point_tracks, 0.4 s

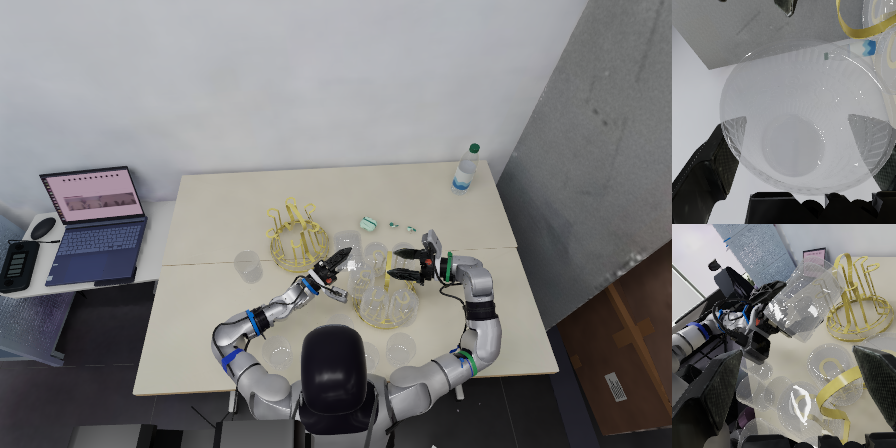R 144 96 940, -95 -6 30, 30 -44 85, 81. L 33 78 989, 78 -62 14, 5 28 96, 75. Camera 1128, -3 -55 -83
0: (445.0, 267.6, 0.904)
1: (390.9, 274.2, 0.897)
2: (397.8, 252.6, 0.983)
10: (312.4, 283.5, 0.973)
11: (349.0, 257.6, 1.035)
12: (348.2, 250.1, 0.944)

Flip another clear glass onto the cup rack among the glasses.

0: (439.5, 254.8, 0.896)
1: (386.1, 262.9, 0.879)
2: (390.3, 245.8, 0.972)
10: (309.5, 287.3, 0.971)
11: (347.7, 258.5, 1.007)
12: (349.0, 263.3, 0.929)
